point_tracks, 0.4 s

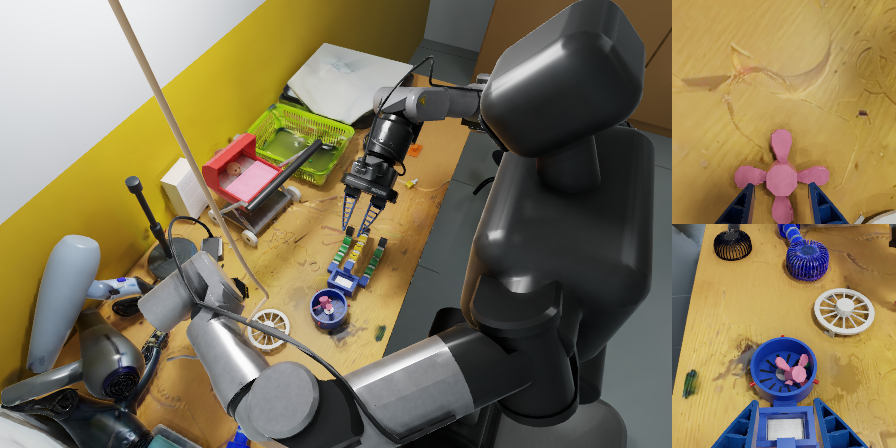R 36 9 841, -37 93 3, -89 -37 26, 29. L -241 164 878, -7 21 98, 99 -13 9, 28. Camera 866, 0 -59 -81
0: (374.5, 174.8, 0.837)
1: (363.7, 232.6, 0.835)
2: (342.5, 223.9, 0.848)
10: (213.2, 297.5, 0.761)
11: (237.1, 297.3, 0.880)
12: (214.8, 300.7, 0.876)

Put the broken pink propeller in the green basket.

0: (366.9, 184.0, 0.831)
1: (360.0, 242.8, 0.830)
2: (337.4, 235.0, 0.841)
10: (213.2, 297.6, 0.761)
11: (237.0, 297.4, 0.880)
12: (214.8, 300.7, 0.876)
